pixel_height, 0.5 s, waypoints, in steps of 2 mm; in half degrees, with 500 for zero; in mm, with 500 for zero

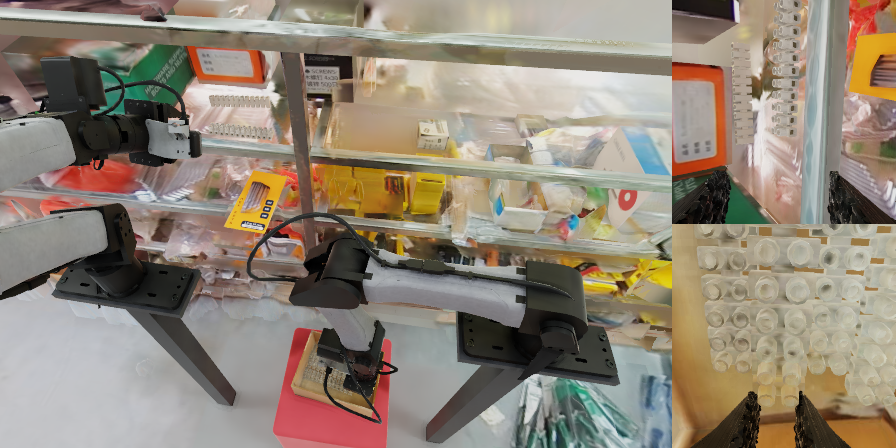R 63 959 271, 1 100 -1, 34 1 94, 20. L -276 431 554, 41 53 74, -7 83 -55, 50. Camera 1243, 0 78 62, 100 0 0

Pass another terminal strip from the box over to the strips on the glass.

R370356224477509508488 L187135404497502501501
